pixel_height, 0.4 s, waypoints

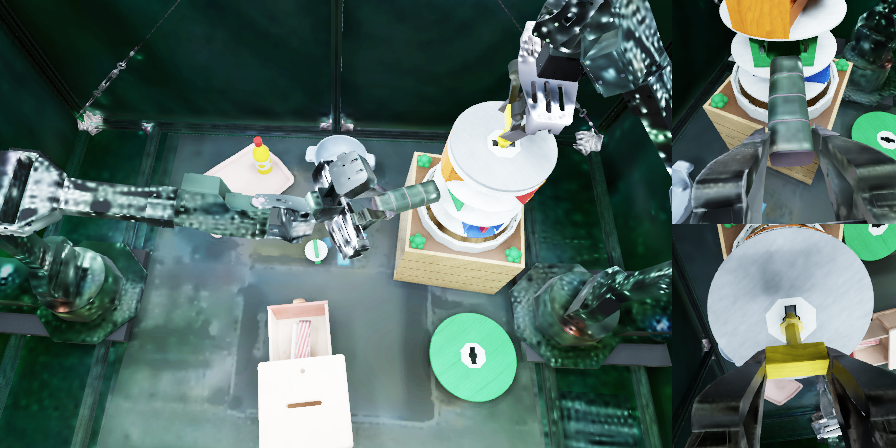R 242 505 378, 1 100 -1, -11 -1 -99, 42. L 78 646 323, 86 40 30, 33 1 -94, 32. Camera 927, 0 91 41, 100 -1 0

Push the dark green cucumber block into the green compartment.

R515122422500500500458 L391203279501500501468
